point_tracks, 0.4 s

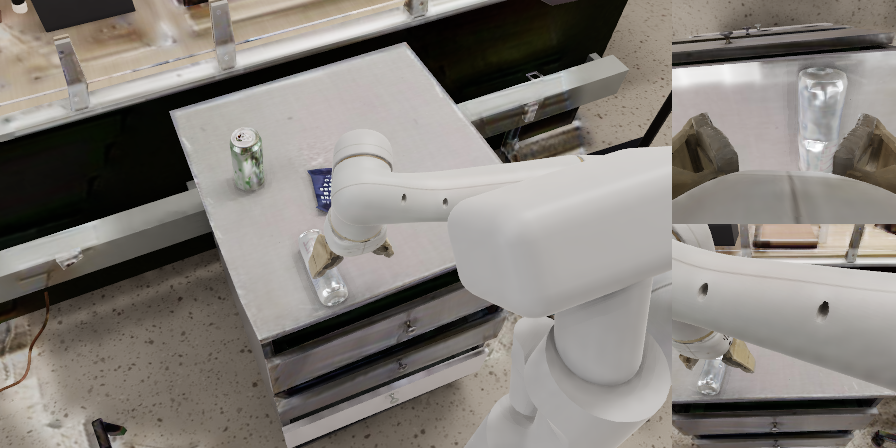R 26 66 983, -3 48 87, -95 26 -18, 121. Camera 912, 0 -58 -81
0: (355.6, 228.9, 0.878)
1: (389.8, 251.2, 0.995)
2: (312.1, 273.7, 0.970)

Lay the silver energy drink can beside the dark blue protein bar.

0: (330.2, 221.9, 0.879)
1: (366.3, 244.6, 0.997)
2: (289.6, 267.3, 0.971)
